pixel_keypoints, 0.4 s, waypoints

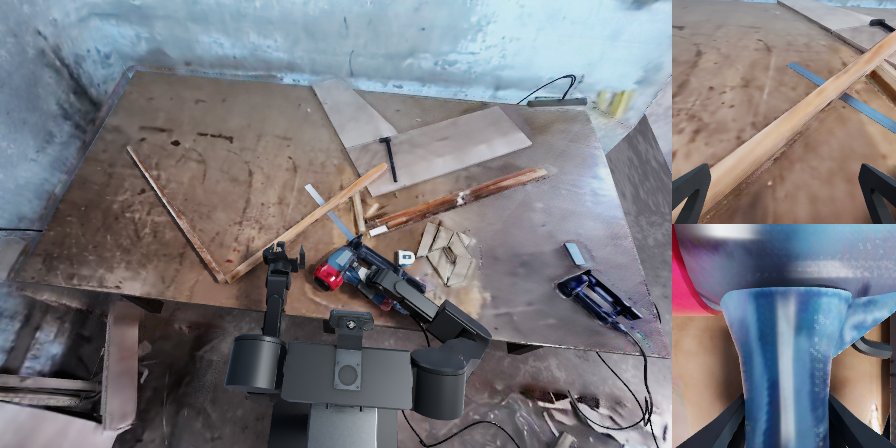R 94 220 1294, -37 21 90, 59 -70 40, 48. L -174 83 1257, 7 -64 76, 100 6 -4, 99. Camera 1271, 2 -48 -88

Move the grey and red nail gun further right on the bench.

R542577455525586466528578452
